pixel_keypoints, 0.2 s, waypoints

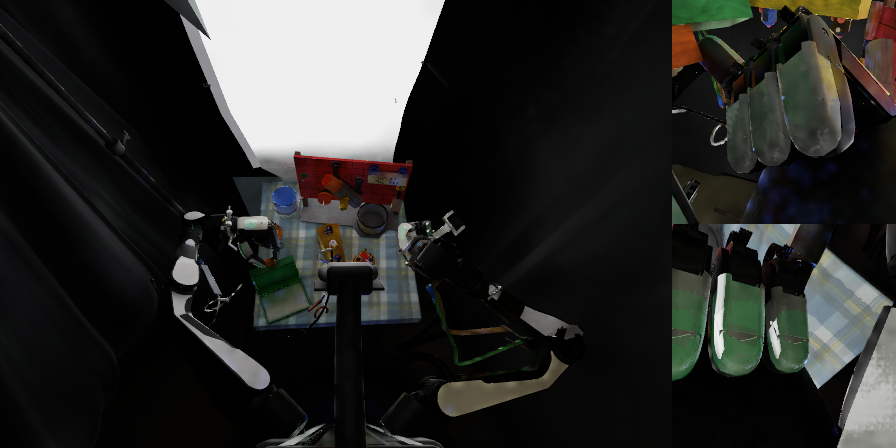R 284 56 952, 67 43 60, 55 25 -79, 31, tips 49 106 69, 59 57 79, 27 85 -5, 45 78 -12, 57 81 -32. L -196 108 1050, 52 79 -33, 86 -47 21, 25, tips 37 -99 72, 40 -51 79, 18 -76 6, 34 -76 -8, 48 -75 -21. Camera 1076, -1 -47 -88

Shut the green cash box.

R582503500597526503614537497t500500500i500500500 L416506482440553492429562494t500500500
